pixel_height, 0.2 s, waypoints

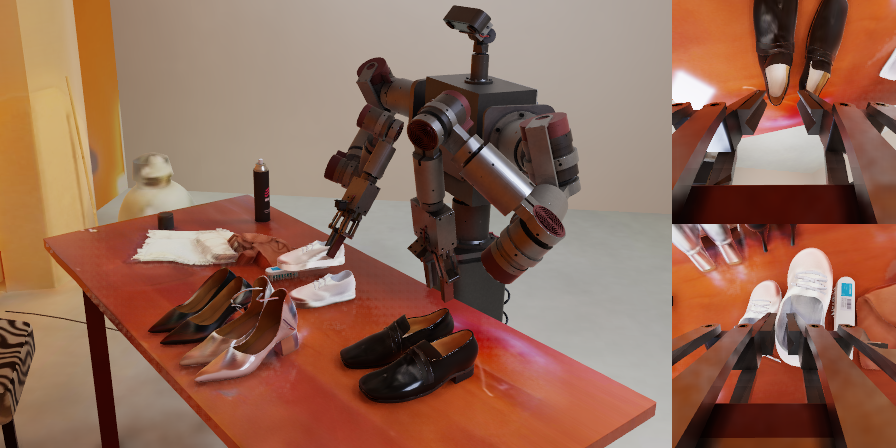R -15 733 1808, -48 82 -32, -45 9 89, 11. L 201 626 1351, 15 95 28, -48 -18 86, 38. Camera 840, 0 34 94, 100 0 0

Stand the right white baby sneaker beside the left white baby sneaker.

R330259083500501500489 L439288214500501500501
